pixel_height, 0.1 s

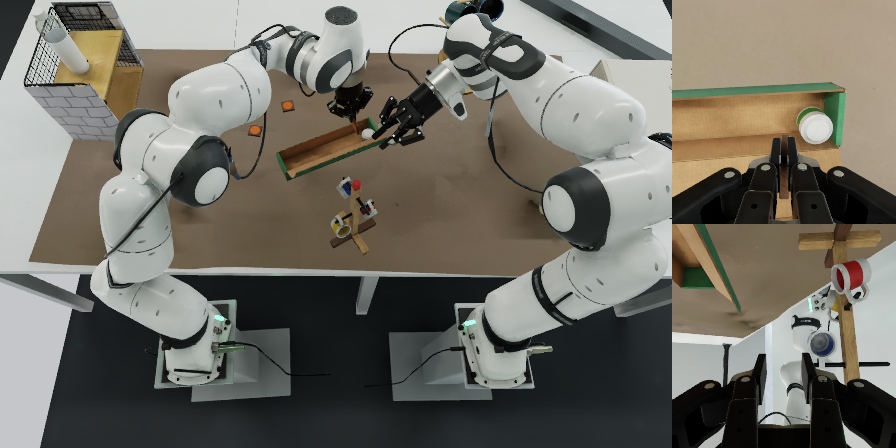R 109 841 597, -74 52 -43, 49 -3 -87, 32. L 46 953 755, 10 99 1, 92 -10 39, 8. Camera 1079, 0 92 40, 100 0 0

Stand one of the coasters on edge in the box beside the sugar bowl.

R388147256499499507499 L353117116498496511492
